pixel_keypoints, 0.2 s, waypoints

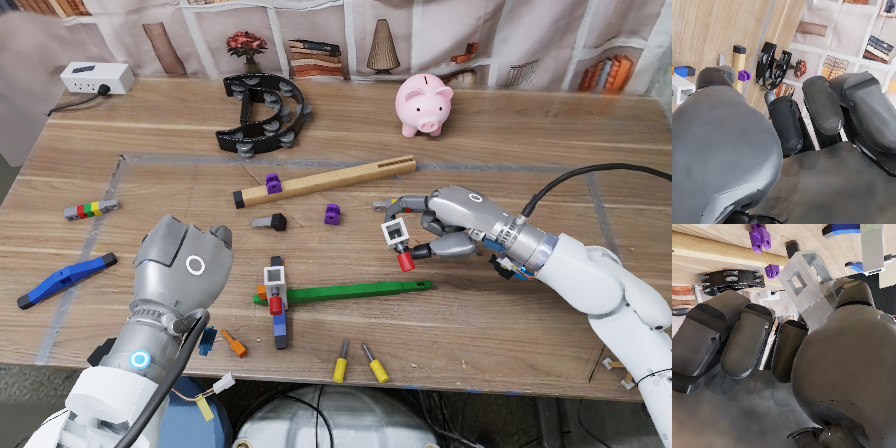R 96 21 728, -75 36 55, 32 93 -18, 31, tips -38 -145 234, -37 -186 234, -9 -140 134, 11 -142 126, 27 -153 114. L -178 47 584, -41 -2 91, 25 -96 9, 41, tips -43 144 229, -42 195 229, -13 148 138, 9 151 137, 24 157 119. Camera 786, 0 -53 -85

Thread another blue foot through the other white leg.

R628476500557510497562528504t500500500i500500500l500500500 L350563518344520515336585516t500499500i500500500
